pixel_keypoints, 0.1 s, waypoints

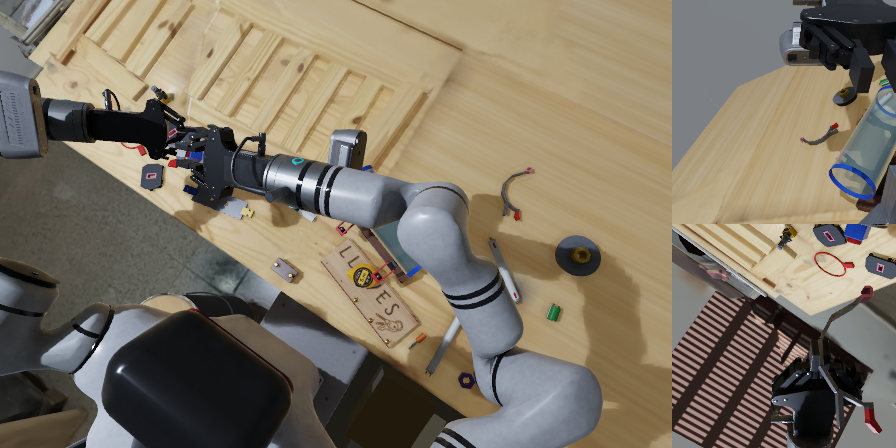R -191 -88 445, -91 -26 34, -12 92 36, 17. L -224 -143 538, 94 1 33, -14 92 36, 3. Camera 763, -10 -20 -97

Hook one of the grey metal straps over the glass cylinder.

R429425499351378501352416497 L270352494360372492359355495
